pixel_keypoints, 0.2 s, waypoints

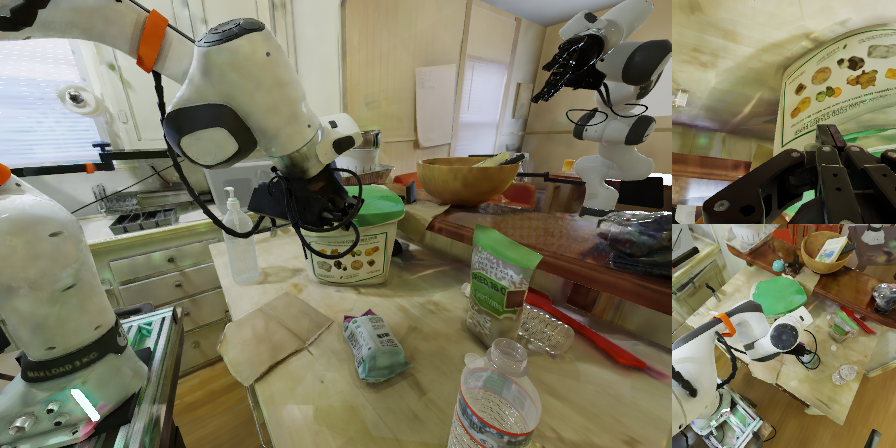R 19 -1 504, 37 56 74, -81 -19 56, 0. Camera 381, -4 -94 -34

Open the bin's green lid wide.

R483459505512510519501507520
